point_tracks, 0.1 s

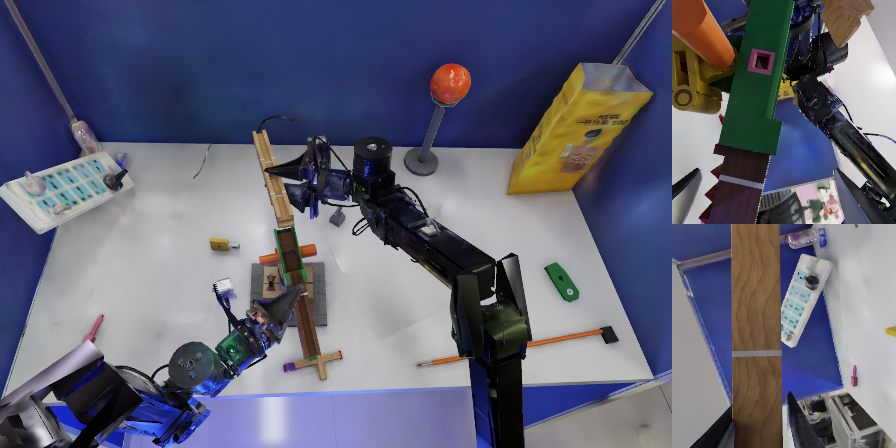R -114 -83 800, -99 -13 11, -2 74 68, 26. L -67 119 731, 70 -63 34, 12 -37 -92, 86. Camera 853, 8 -54 -84
0: (338.3, 184.7, 0.787)
1: (270.1, 166.1, 0.784)
2: (272.1, 187.1, 0.815)
10: (237.1, 352.3, 0.690)
11: (296.0, 290.4, 0.682)
12: (293.4, 304.9, 0.780)

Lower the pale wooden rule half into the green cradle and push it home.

0: (338.5, 184.7, 0.787)
1: (270.4, 168.6, 0.788)
2: (272.0, 184.8, 0.811)
10: (238.2, 352.0, 0.690)
11: (297.7, 291.0, 0.684)
12: (294.9, 305.2, 0.779)
